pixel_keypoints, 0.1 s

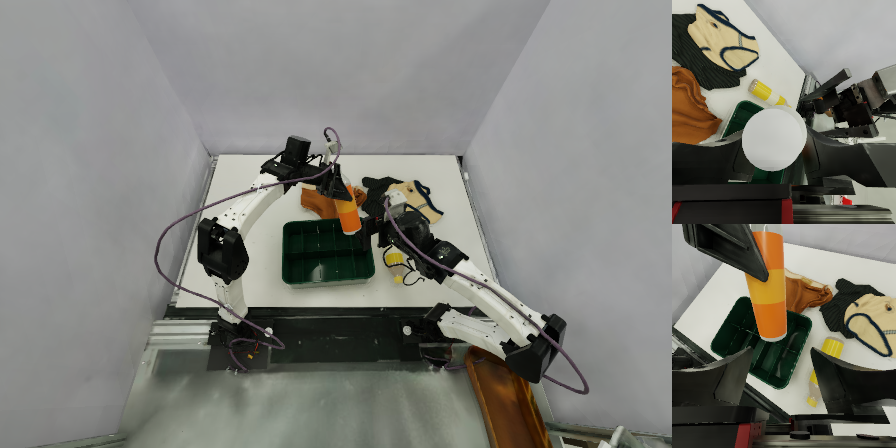R 105 13 824, -51 -41 75, 86 -32 40, 90. L 31 -91 850, 93 15 33, 29 26 -92, 57. Camera 943, 0 -52 -85

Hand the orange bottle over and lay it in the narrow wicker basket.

R559532495515512483546490490 L472445500513458511507454490
